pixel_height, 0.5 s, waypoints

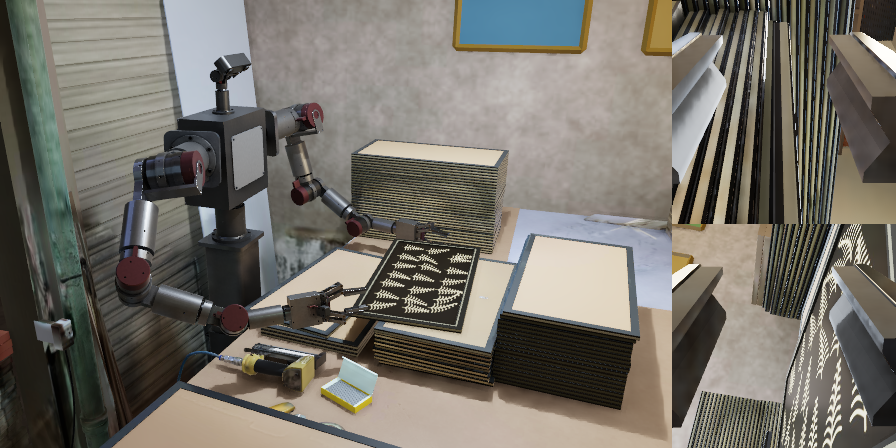R 70 742 1441, 95 -4 30, 9 98 -16, 38. L 400 809 2041, 79 -1 -61, -2 -100 -1, 38. Camera 932, 0 34 94, 100 0 0

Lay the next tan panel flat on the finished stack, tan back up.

R318287187506503501501 L391235128502506503501
